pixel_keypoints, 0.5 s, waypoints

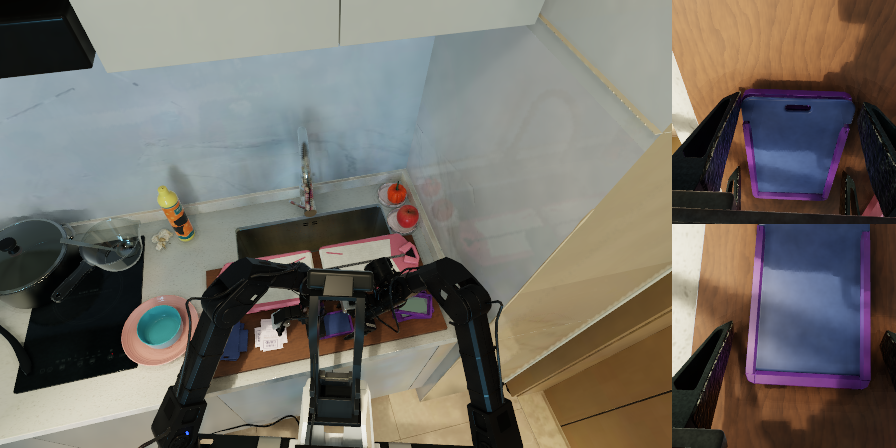R 25 269 1087, -73 51 46, -21 -80 56, 86. L -55 277 1069, -1 57 82, -20 -80 56, 67. Camera 1071, 1 -57 -82

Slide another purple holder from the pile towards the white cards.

R552608478523666479513607484 L478625498477633494481669503
